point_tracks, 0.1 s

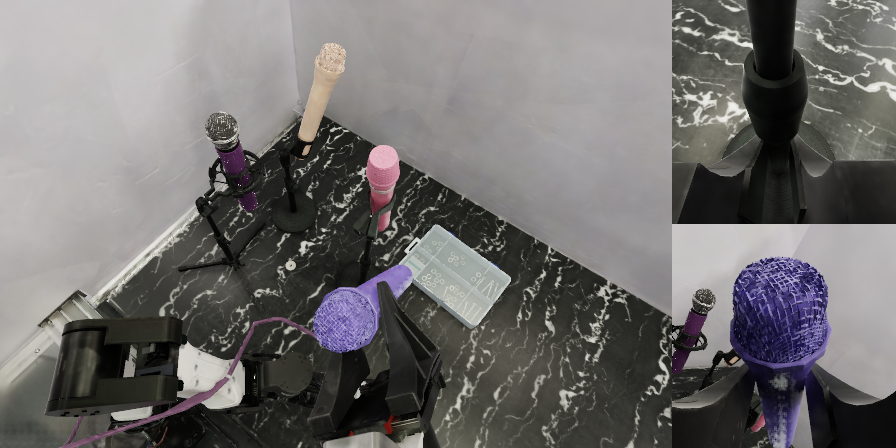R 25 73 371, -37 -93 7, 86 -37 -36, 37. L 70 321 716, 96 27 11, -17 84 -51, 14. Camera 853, 0 -49 -87
0: (414.3, 430.9, 0.363)
1: (336.9, 313.6, 0.381)
2: (391.9, 294.9, 0.361)
10: (310.2, 391.8, 0.702)
11: (374.9, 417.3, 0.707)
12: (377.3, 396.6, 0.724)

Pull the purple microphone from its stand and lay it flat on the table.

0: (413.9, 432.9, 0.361)
1: (354.3, 308.7, 0.373)
2: (373.8, 302.2, 0.365)
10: (310.8, 395.6, 0.698)
11: (377.2, 420.1, 0.695)
12: (379.3, 407.7, 0.705)
